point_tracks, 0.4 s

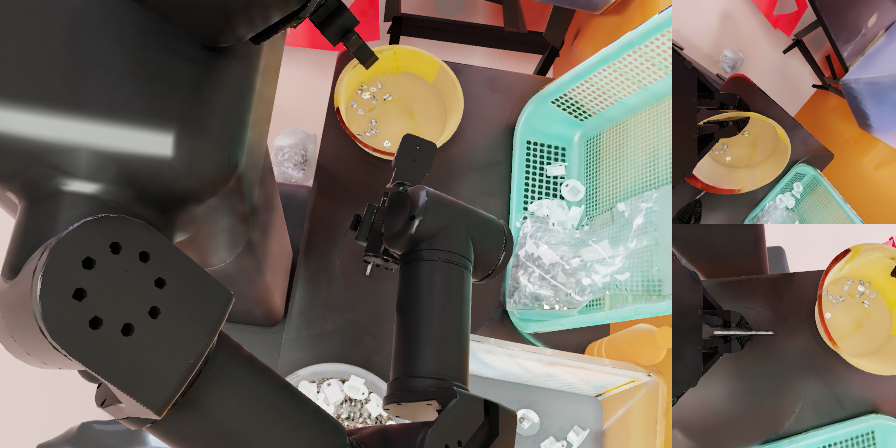R 67 24 1017, -4 11 99, 95 32 0, 3. L 52 -272 1079, 51 34 79, 44 69 -58, 7. Camera 990, 0 -32 -95
0: (388.4, 232.4, 0.898)
1: (372.0, 237.1, 1.017)
2: (386.2, 242.0, 1.017)
10: (329.4, 15.0, 0.984)
11: (371.3, 62.6, 1.071)
12: (363.8, 53.9, 1.086)

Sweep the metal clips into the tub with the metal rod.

0: (388.5, 232.5, 0.898)
1: (372.9, 237.6, 1.017)
2: (385.1, 241.7, 1.017)
10: (334.8, 20.9, 0.996)
11: (375.0, 66.4, 1.085)
12: (369.4, 59.8, 1.096)
